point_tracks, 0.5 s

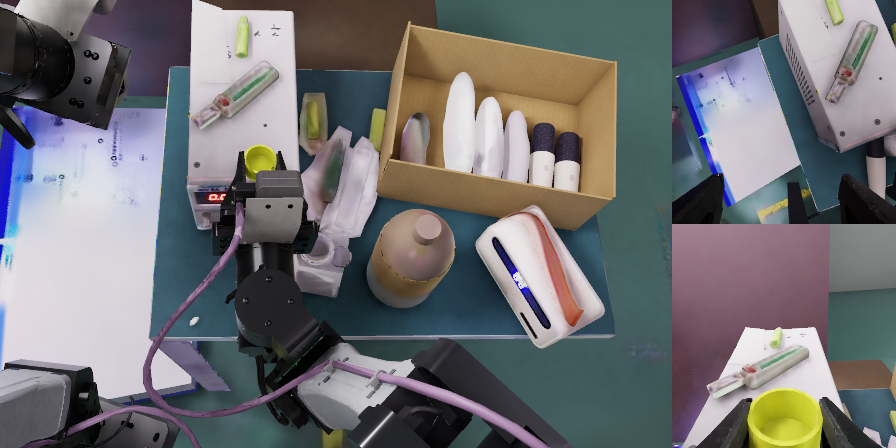R -79 -61 732, -7 -94 33, 98 -1 18, 32. L -220 -130 623, 7 -9 99, 94 34 -4, 57. Camera 863, 8 -35 -93
0: (265.1, 276.8, 0.693)
1: (234.8, 165.1, 0.728)
2: (285.4, 165.2, 0.737)
10: (15.9, 56.6, 0.504)
11: (127.6, 90.8, 0.622)
12: (46.6, 61.9, 0.625)

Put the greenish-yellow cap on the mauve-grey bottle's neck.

0: (318.0, 275.3, 0.644)
1: (270.8, 183.9, 0.711)
2: (287.0, 187.6, 0.723)
10: (15.9, 56.6, 0.504)
11: (127.2, 90.8, 0.622)
12: (46.9, 62.1, 0.625)
